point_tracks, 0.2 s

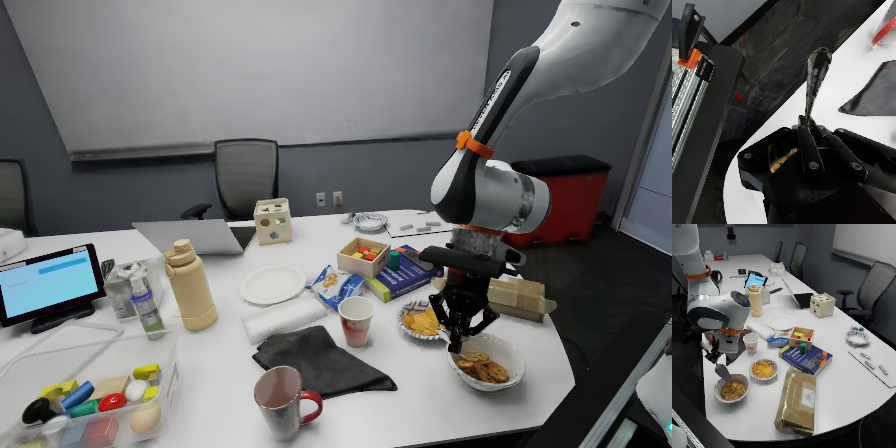R 224 229 614, -19 98 -2, -74 -13 66, 7. Camera 630, -7 -90 -42
0: (466.8, 283.0, 0.616)
1: (462.1, 348.6, 0.606)
2: (448.2, 343.2, 0.623)

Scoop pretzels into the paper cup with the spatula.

0: (465.5, 283.0, 0.619)
1: (459.0, 347.9, 0.609)
2: (448.4, 343.9, 0.622)
